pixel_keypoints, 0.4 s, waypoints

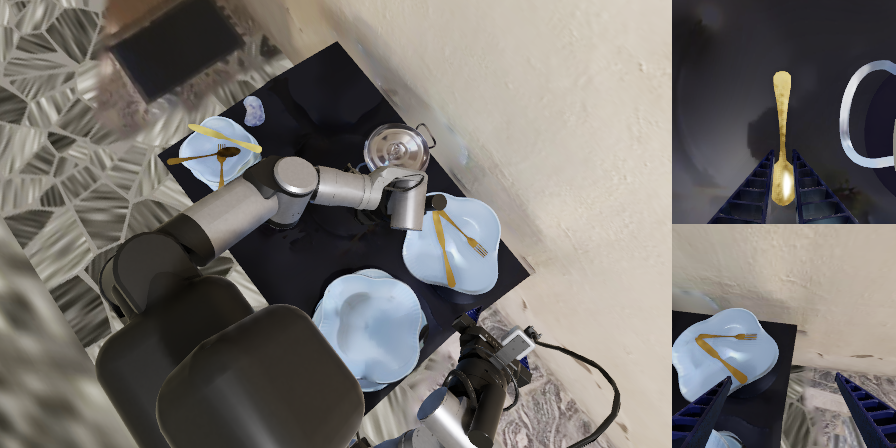R 338 209 855, 54 -44 72, 73 67 -13, 103. L 74 -49 1127, -31 -3 95, 65 -74 18, 20. Camera 1098, 0 -25 -97

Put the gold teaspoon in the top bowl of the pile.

L544474509532465509521484508
